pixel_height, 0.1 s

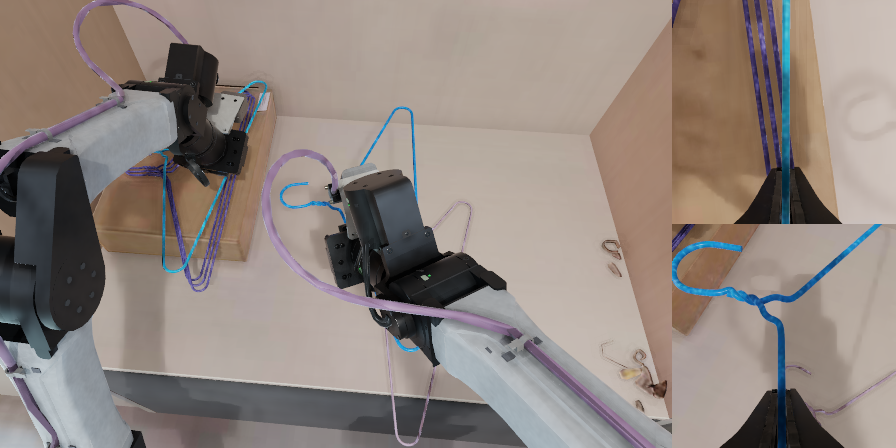R 23 518 302, -24 70 67, 94 1 33, 4. L -179 583 479, 10 90 41, 98 -1 -22, 4. Camera 705, 0 85 52, 100 0 0

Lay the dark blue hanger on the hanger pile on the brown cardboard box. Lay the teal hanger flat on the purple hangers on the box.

R353234187500500500496 L229164119500500500496
